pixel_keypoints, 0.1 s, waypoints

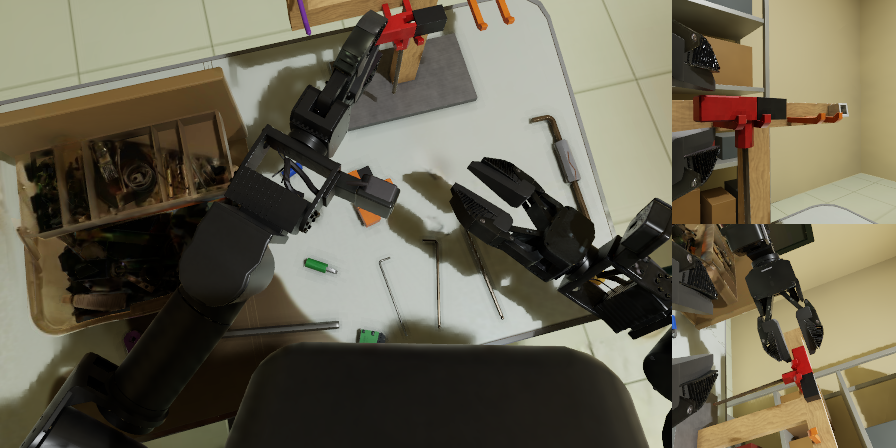R 170 -57 652, -78 -60 14, 59 -64 50, 37. L 49 -234 631, 50 -84 20, -1 23 97, 35. Camera 780, 0 -23 -97

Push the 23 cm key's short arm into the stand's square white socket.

R709519500622452501640416498 L481358492529257489531224495
